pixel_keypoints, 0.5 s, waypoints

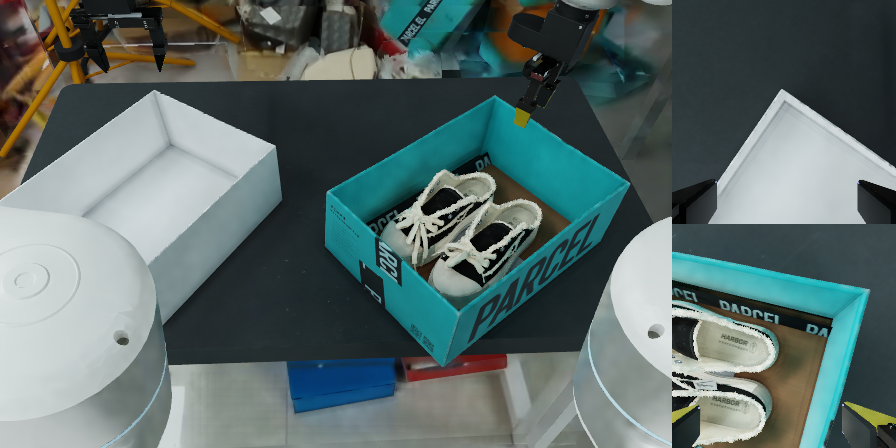R 331 -190 940, -14 72 68, 60 -48 64, 84. L -339 -264 931, 0 63 77, 100 -2 2, 84. Camera 801, 1 -64 -77

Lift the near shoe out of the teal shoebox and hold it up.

R723289501697412480682366499
